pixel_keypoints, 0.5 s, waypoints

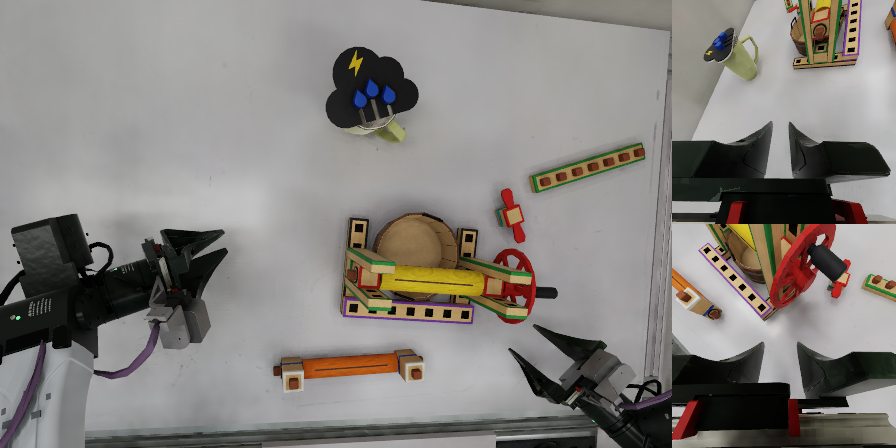R 310 191 692, -65 -65 39, 73 -68 10, 53. L -159 31 581, 86 -28 43, 8 90 43, 23. Camera 702, 16 5 -98

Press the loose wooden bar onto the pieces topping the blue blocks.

R772758483701663494742633499 L293502487392478478387443466
